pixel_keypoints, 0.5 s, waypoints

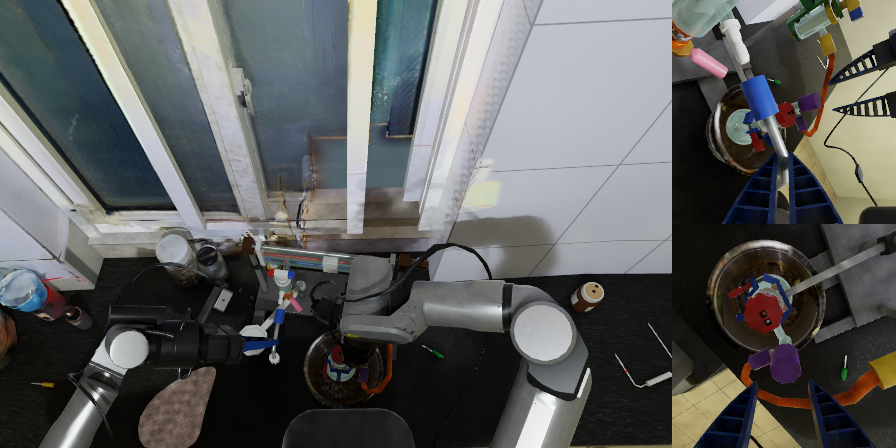R 60 253 1086, 2 46 89, 52 -76 38, 40. L -131 240 1092, 90 8 44, 44 -1 -90, 7. Camera 1316, -2 -45 -89

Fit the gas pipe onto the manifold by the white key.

R532663500521709499538667501 L377673500438672504434670498
